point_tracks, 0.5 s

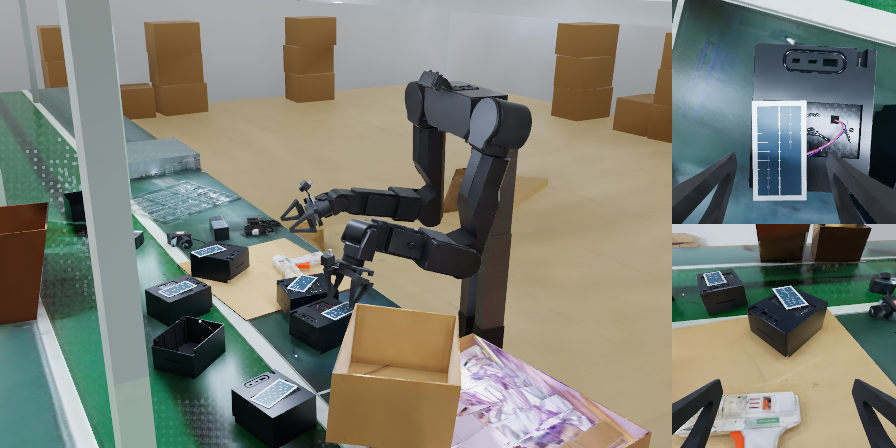R -144 -2 2119, -89 42 -17, -33 -34 88, 99. L 14 184 1712, -29 96 5, -70 -24 67, 70. Camera 867, 0 -94 -34
0: (323.9, 206.8, 2.139)
1: (294.2, 230.1, 2.066)
2: (283.6, 216.8, 2.171)
10: (355.6, 252.2, 1.706)
11: (328.7, 293.1, 1.742)
12: (354.9, 304.7, 1.682)

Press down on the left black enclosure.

0: (323.7, 206.3, 2.137)
1: (294.0, 229.6, 2.064)
2: (283.3, 216.4, 2.169)
10: (357.0, 256.6, 1.712)
11: (330.3, 297.4, 1.748)
12: (356.5, 309.1, 1.687)
